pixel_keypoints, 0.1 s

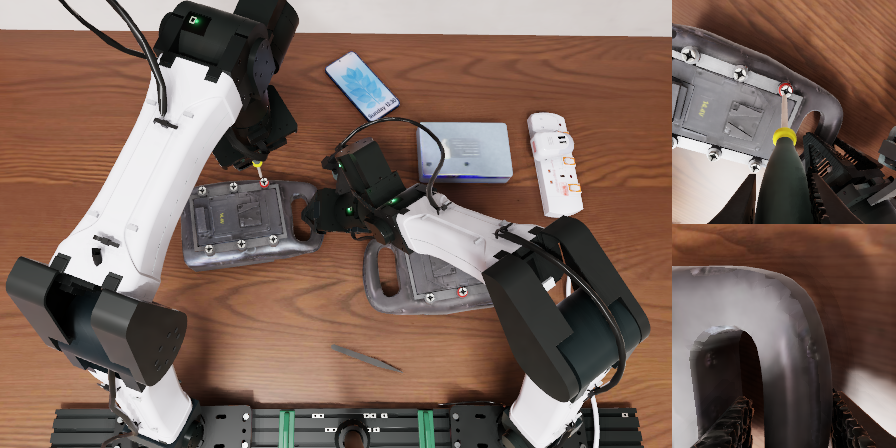R -33 -16 798, -60 5 80, 80 6 60, 33. L -111 -97 630, -7 21 98, 85 -49 17, 20. Camera 792, 1 -33 -94

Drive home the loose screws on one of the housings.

R526479500476486513486487488 L410332513425382508419400512
